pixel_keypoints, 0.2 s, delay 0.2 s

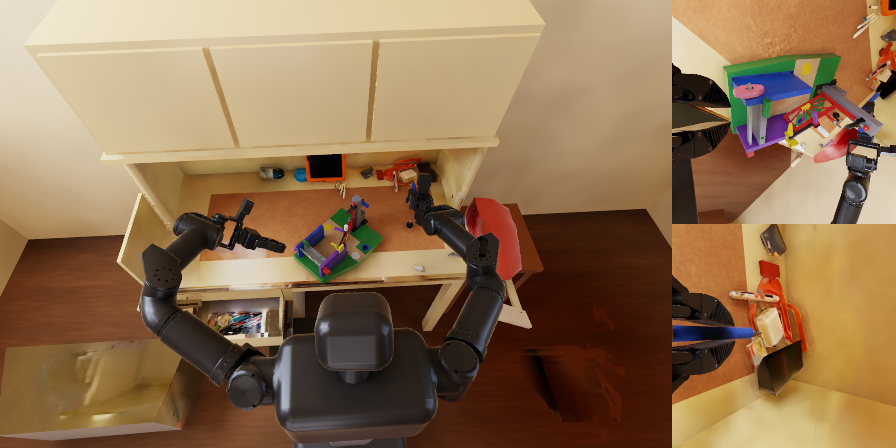R 328 -132 1499, 5 -39 92, 100 3 -4, 16. L -193 84 1276, 83 30 48, 41 26 -87, 17. Camera 1249, -1 -55 -83

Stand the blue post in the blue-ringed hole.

R583466494576451494581452495 L414521500447539496444532504
